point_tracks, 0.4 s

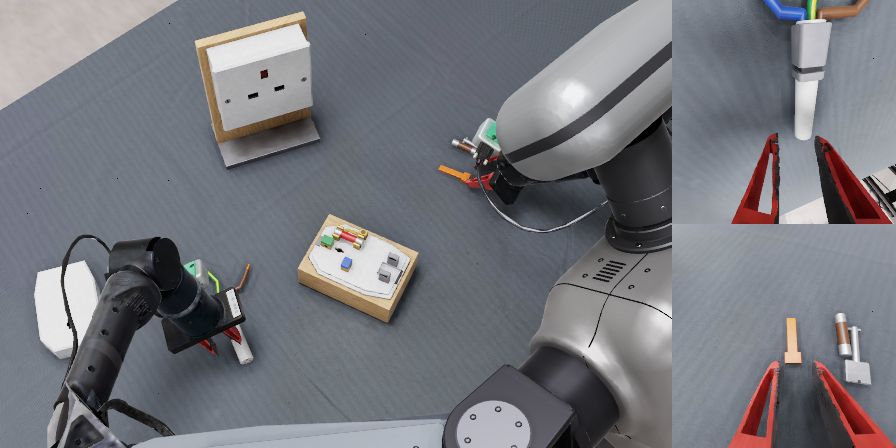R 220 -77 1319, -62 6 78, 47 -77 43, 25. L -152 164 1155, 30 49 82, 90 -43 -8, 29. Camera 1132, 0 -49 -87
0: (537.1, 166.8, 1.225)
1: (469.8, 186.1, 1.309)
2: (481.2, 164.7, 1.328)
10: (187.1, 307.4, 1.057)
11: (242.0, 335.6, 1.153)
12: (210.3, 350.4, 1.157)

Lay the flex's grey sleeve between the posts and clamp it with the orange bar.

0: (534.4, 167.9, 1.228)
1: (467.4, 186.9, 1.312)
2: (478.3, 166.2, 1.331)
10: (187.2, 307.4, 1.057)
11: (242.2, 335.6, 1.153)
12: (210.3, 350.6, 1.157)
